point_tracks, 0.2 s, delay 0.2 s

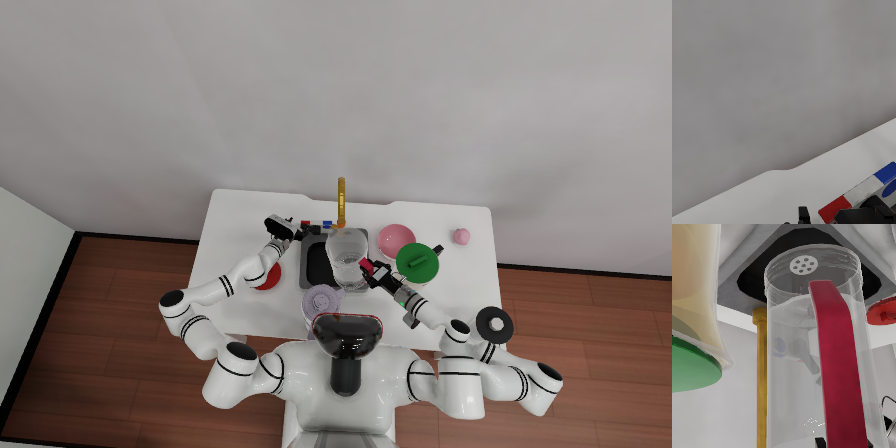R 97 131 1103, -64 -48 60, -73 62 -29, 26. L -137 4 1267, 27 -40 88, 87 50 -5, 56. Camera 1345, 0 -42 -91
0: (395.8, 288.6, 1.031)
1: (372.4, 261.2, 1.109)
2: (362.0, 270.9, 1.096)
10: (284.3, 239.9, 1.162)
11: (306.9, 230.5, 1.266)
12: (288.6, 219.9, 1.269)

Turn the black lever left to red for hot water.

0: (391.3, 285.1, 1.034)
1: (365.7, 260.5, 1.110)
2: (361.2, 264.6, 1.104)
10: (283.5, 240.8, 1.153)
11: (306.3, 231.2, 1.256)
12: (287.9, 220.6, 1.260)
